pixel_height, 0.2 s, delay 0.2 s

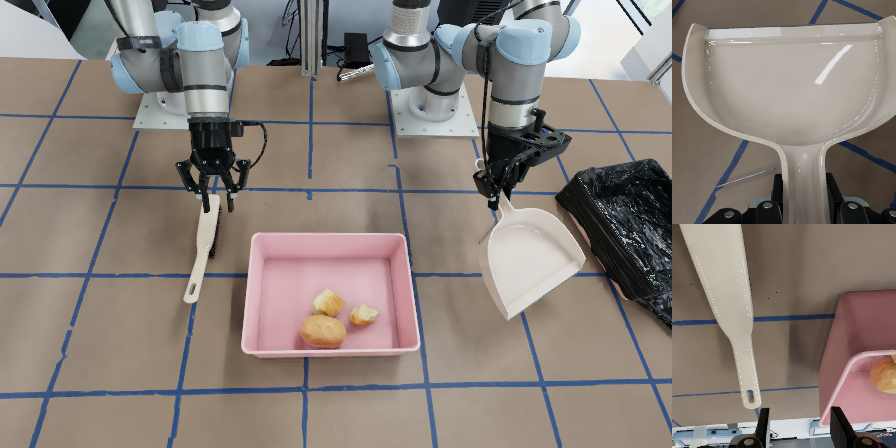R -194 626 395, 7 70 -71, 100 -7 3, 45. L 371 604 417, 21 91 -36, -87 0 -49, 31. Camera 792, 5 86 50, 100 -6 0

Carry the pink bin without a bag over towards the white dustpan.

R219207166500500500501 L489227076492495495469
